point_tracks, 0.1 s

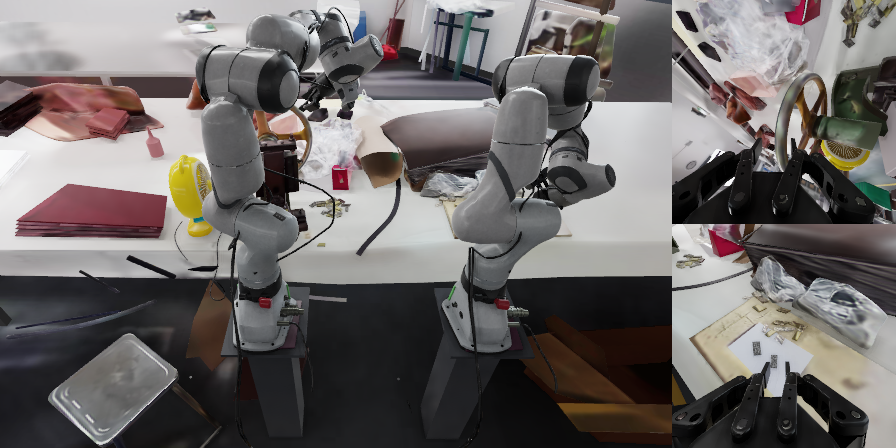R 644 -44 1434, -41 27 87, 75 -45 49, 28. L -109 -417 1354, -64 23 73, -16 89 -43, 50. Camera 966, 0 -75 -66
0: (541.6, 201.3, 1.330)
1: (509.5, 214.6, 1.422)
2: (516.4, 209.0, 1.446)
10: (325.8, 85.5, 1.266)
11: (302.1, 110.4, 1.339)
12: (306.1, 95.0, 1.369)

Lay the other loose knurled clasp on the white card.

0: (546.2, 197.2, 1.299)
1: (512.8, 210.6, 1.391)
2: (519.9, 205.1, 1.415)
10: (325.4, 81.9, 1.248)
11: (301.3, 107.9, 1.319)
12: (305.5, 92.7, 1.351)
